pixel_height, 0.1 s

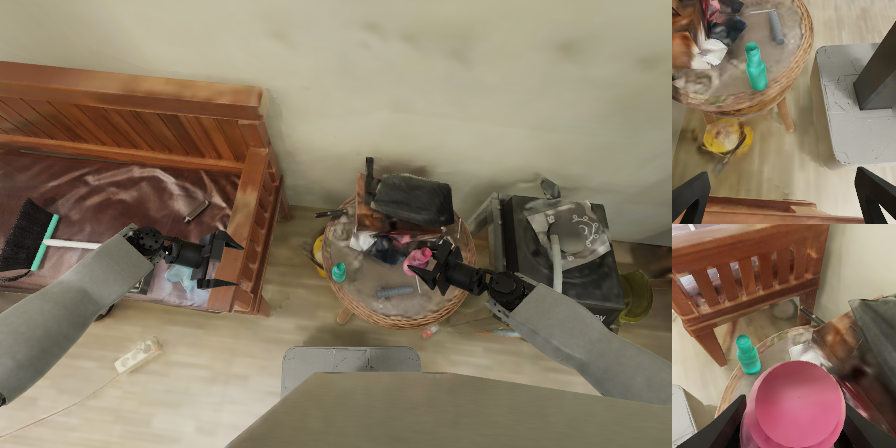R 202 791 218, -72 51 48, 56 0 83, 51. L -244 800 203, 74 67 -6, -7 0 -100, 89. Base. Head 0 68. Camera 1115, 0 93 37, 100 0 0

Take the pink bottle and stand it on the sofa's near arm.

R408260325500490500487 L246265318499499493501 B500500500
